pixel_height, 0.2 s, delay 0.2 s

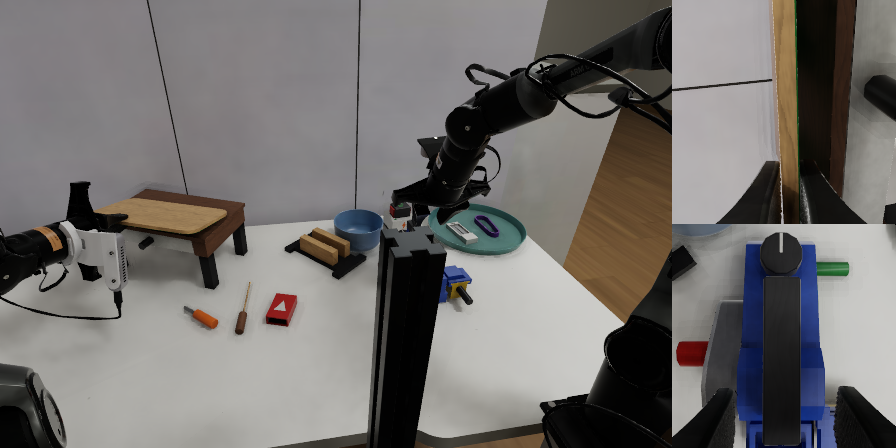R 166 346 618, -9 91 42, 97 -1 22, 41. L -386 351 617, 25 24 94, -6 97 -23, 7. Camera 498, 0 50 87, 100 0 0

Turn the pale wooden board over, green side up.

R429218152500500500501 L120219152501500500493
